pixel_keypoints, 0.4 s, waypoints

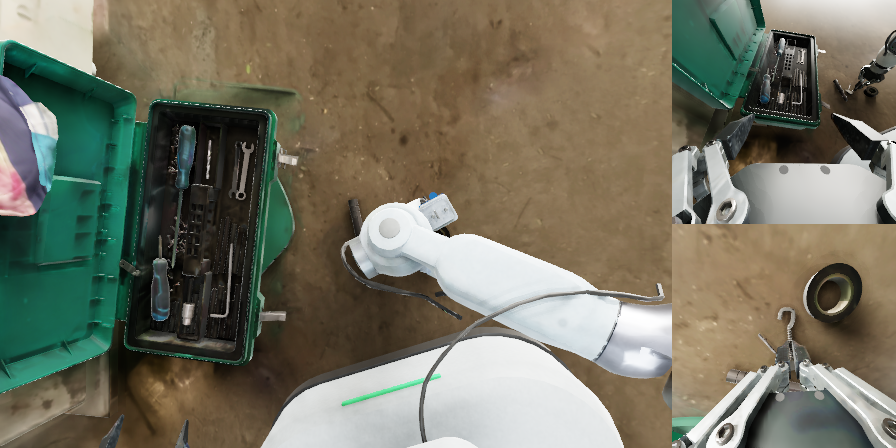R 124 14 828, 15 -2 99, 48 87 -6, 6. L -268 286 605, 9 -78 63, 99 -1 -15, 101. Camera 849, -15 2 -99

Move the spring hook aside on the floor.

R571502464567494469571508469 L286897500
